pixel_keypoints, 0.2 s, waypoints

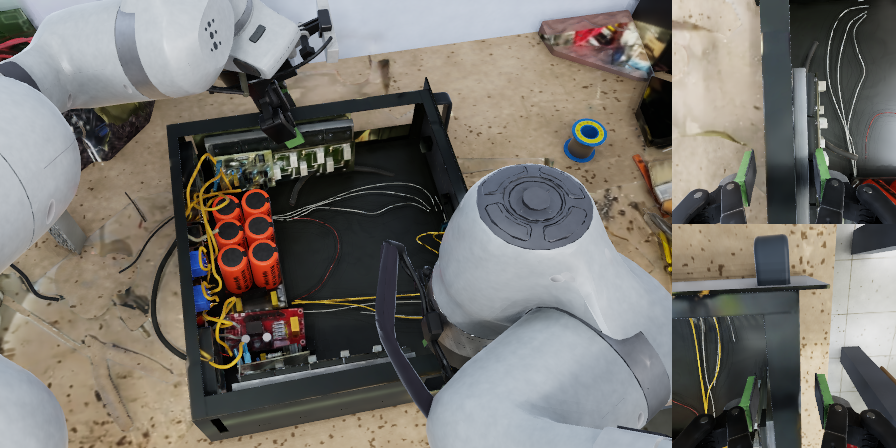R 118 155 677, 0 49 87, 19 86 -48, 54. L -61 -138 839, 33 40 85, 20 86 -48, 54. Camera 771, 0 -49 -87

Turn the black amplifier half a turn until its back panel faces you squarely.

R627655498597662500616765497 L415267500460382499450315501
